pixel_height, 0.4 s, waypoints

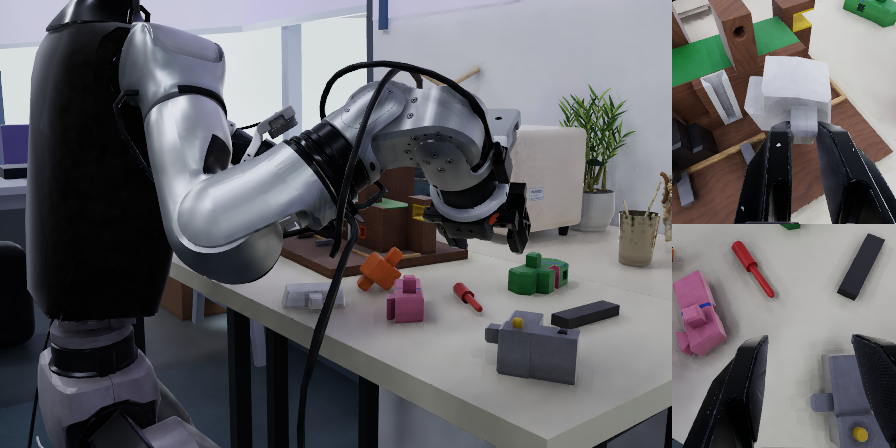R 142 136 621, 36 64 68, 89 -1 -45, 46. L -33 133 952, 87 49 3, 3 1 -100, 14. Camera 236, 0 19 98, 100 0 0

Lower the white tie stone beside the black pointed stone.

R490244099500500500501 L322178115498443499487
